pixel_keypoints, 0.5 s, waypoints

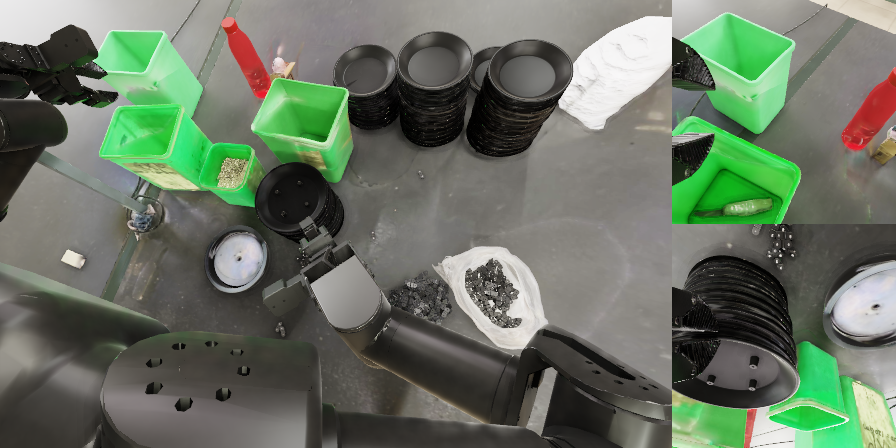R -59 4 757, -28 -37 89, -47 -75 -46, 6. L -504 -302 762, 9 -27 96, 40 89 21, 38. Camera 857, -18 -33 -93

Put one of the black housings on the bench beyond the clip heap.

R485535460472502461467491464 L224283502278315502262272501
